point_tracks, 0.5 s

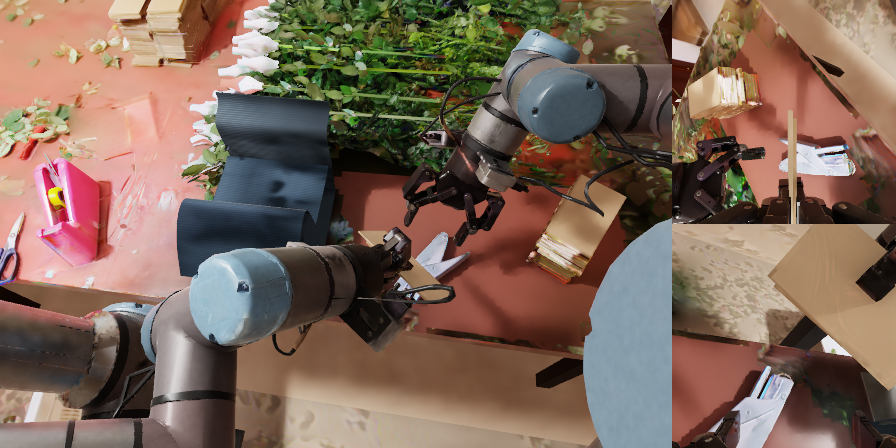R 155 16 709, -38 77 51, -92 -34 -17, 88. L 90 59 603, 57 -1 82, -53 76 38, 5. Camera 757, -9 -48 -87
0: (470.0, 172.7, 0.647)
1: (459.1, 244.5, 0.718)
2: (401.0, 222.3, 0.699)
10: (354.0, 275.5, 0.505)
11: (395.1, 272.9, 0.608)
12: (405.6, 259.8, 0.598)

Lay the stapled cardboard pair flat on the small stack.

0: (455.7, 161.9, 0.600)
1: (427.3, 230.4, 0.686)
2: (383.5, 223.8, 0.613)
10: (353.9, 275.5, 0.505)
11: (396.1, 271.3, 0.607)
12: (404.4, 260.9, 0.599)
